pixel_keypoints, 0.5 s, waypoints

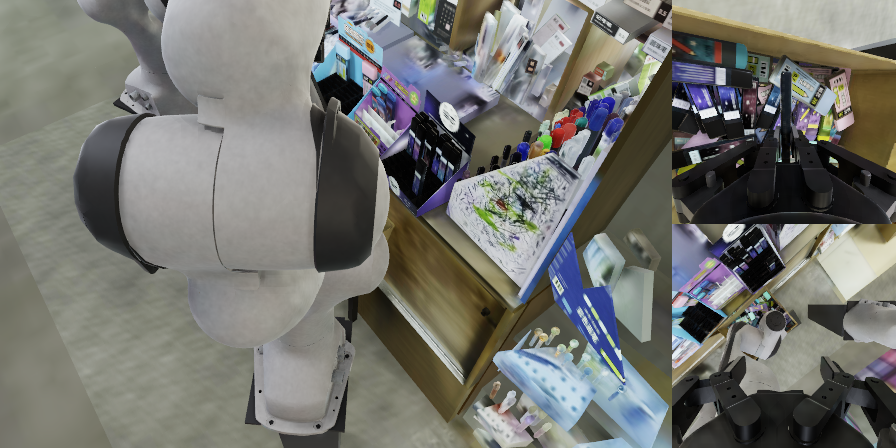R -24 -286 815, 1 61 80, -8 79 -60, 85. L -82 -29 1365, -22 32 92, -62 -78 12, 11. Camera 925, 0 -58 -81

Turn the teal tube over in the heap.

R482125500488198500481257500 L480485521467476520469487525
